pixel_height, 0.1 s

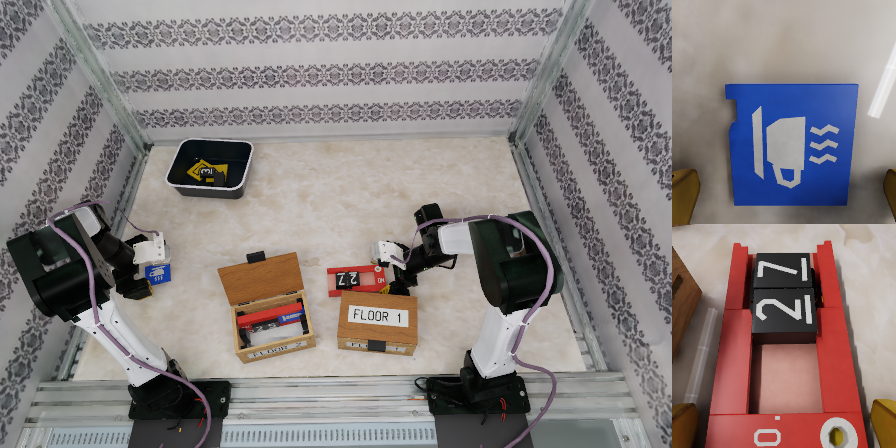R 75 875 434, -77 64 -6, -7 1 100, 82. L -488 879 453, 20 98 6, 27 0 -96, 90. Camera 893, -2 83 56, 100 3 0

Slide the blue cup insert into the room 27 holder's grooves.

R378278018500500500499 L147274015500500501501
